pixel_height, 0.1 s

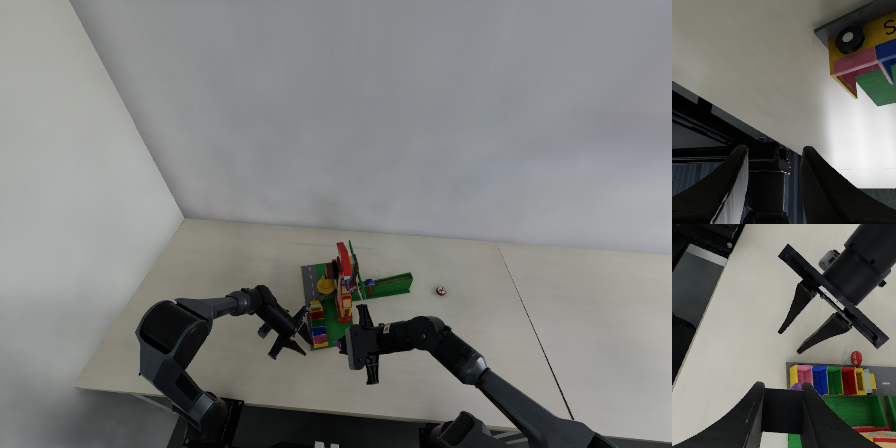R 44 669 235, -66 74 15, -11 -29 95, 19. L -61 810 280, 61 70 -37, 52 0 86, 30. Camera 906, 2 72 69, 100 -3 0

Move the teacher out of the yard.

R336348205494493495481 L305347095500500500499
